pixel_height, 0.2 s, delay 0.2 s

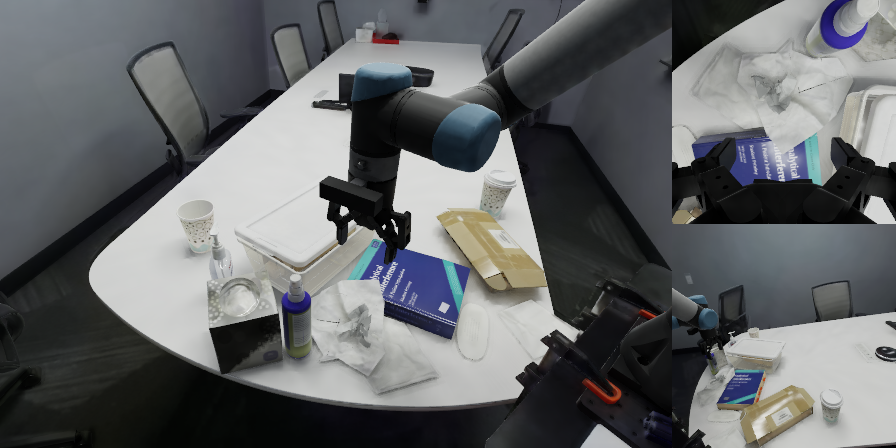R 64 417 502, 0 100 0, -84 0 54, 85. Camera 619, 2 59 81, 100 -3 0

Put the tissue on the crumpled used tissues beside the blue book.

done
